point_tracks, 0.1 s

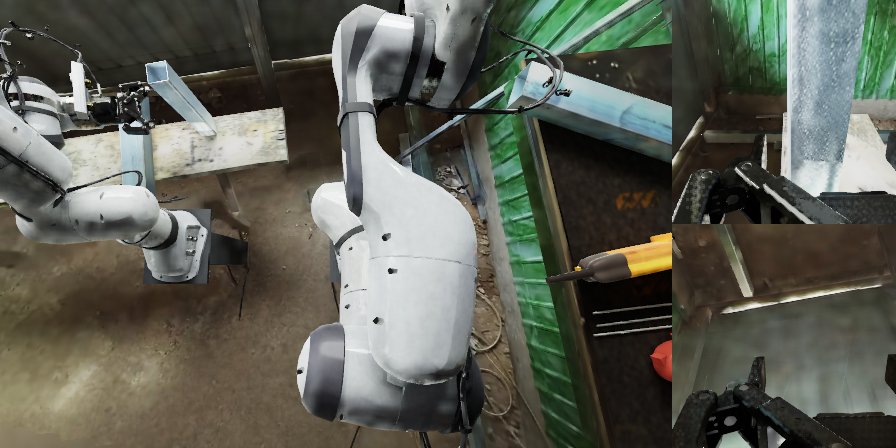R 136 -379 601, -1 -36 93, -100 -2 -2, 88. L -497 -337 850, 97 -16 19, 18 97 -15, 87. Camera 948, 0 -14 -99
0: (418.7, 20.3, 0.489)
1: (429.2, 38.0, 0.602)
2: (376.4, 36.4, 0.600)
10: (116.6, 110.2, 0.827)
11: (164.8, 124.0, 0.842)
12: (161.1, 89.8, 0.858)

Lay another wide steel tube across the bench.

10: (120.4, 111.1, 0.834)
11: (168.2, 124.9, 0.849)
12: (164.5, 90.8, 0.865)
